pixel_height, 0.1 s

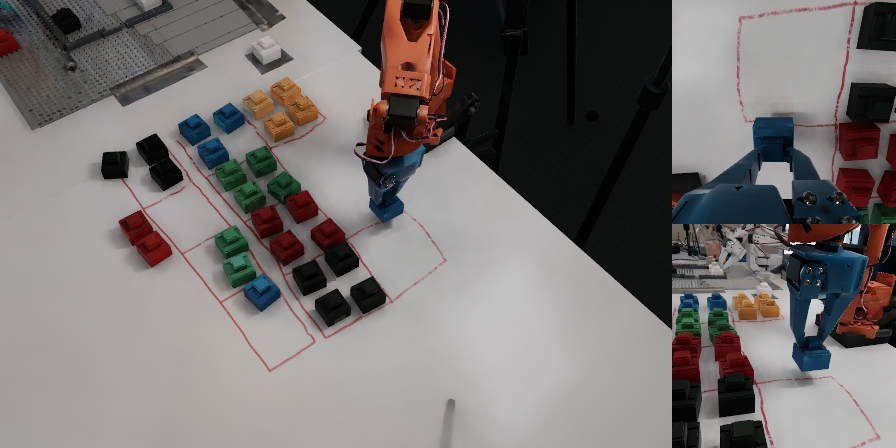R 71 783 587, -2 100 1, -83 -1 -55, 15. Camera 838, 1 82 57, 100 -1 0

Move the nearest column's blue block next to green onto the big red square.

R394205048500500500485
